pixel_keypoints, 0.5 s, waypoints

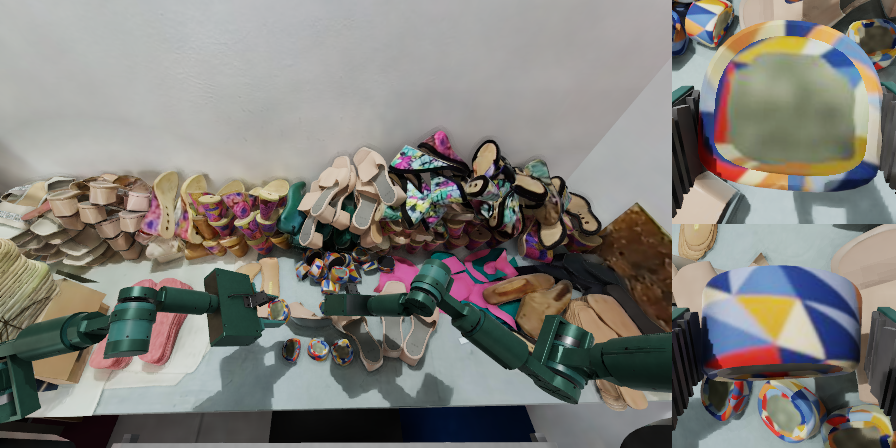R 0 220 725, -50 27 82, 87 17 47, 58. L -148 211 666, 58 32 75, 36 72 -59, 58. Base. Camera 836, 0 -64 -77

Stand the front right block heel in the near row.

R523630459485633465508637459 L397623500443650504436611497 B500500500
